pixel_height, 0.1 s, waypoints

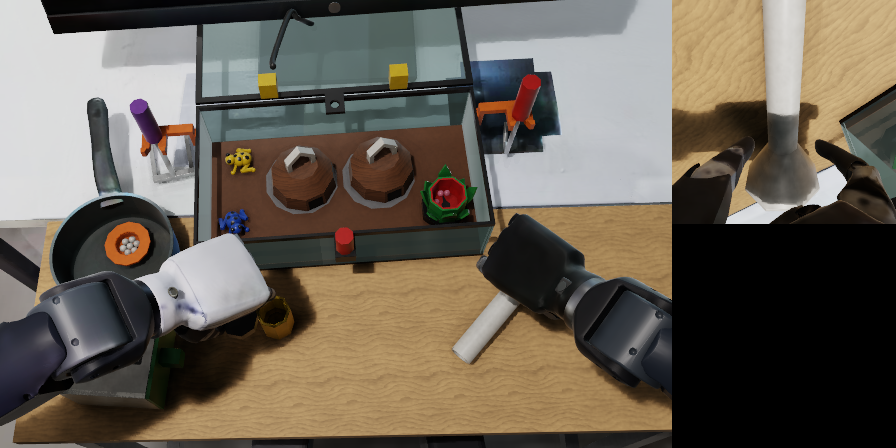R 183 811 278, 20 95 25, -75 -2 66, 46, tips 17 87 173, 17 147 187, 0 93 117, -19 97 120, -36 103 117. L -135 764 229, -1 100 1, 83 1 55, 36, tips -4 91 164, -3 146 176, 10 97 112, 24 100 112, 41 104 109. Camera 874, -3 91 40, 100 4 0

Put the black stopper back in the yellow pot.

R518285063499500499507t500501500i500499500m500500500 L261303096500505500464t500500500
